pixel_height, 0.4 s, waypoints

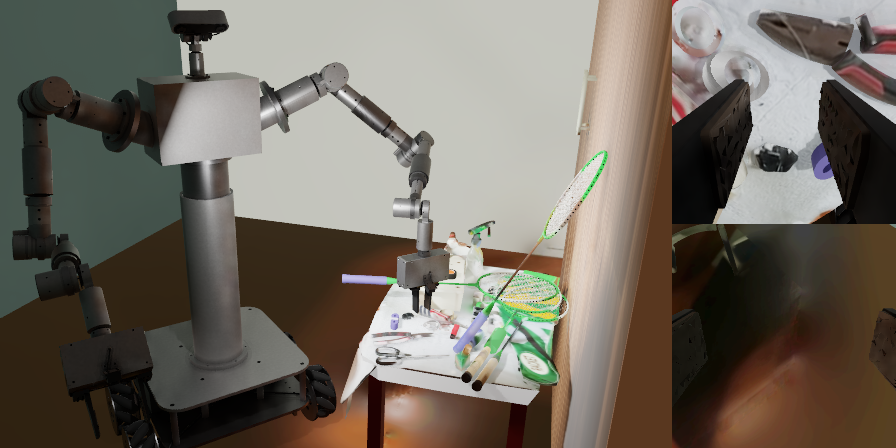R -384 706 897, 37 67 -64, -86 -1 -51, 78. L 249 828 1570, 1 100 -1, -90 0 -43, 31. Base. Camera 910, 0 34 94, 100 0 0

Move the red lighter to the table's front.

R122422204500500500499 L435309082500544500499 B500500500
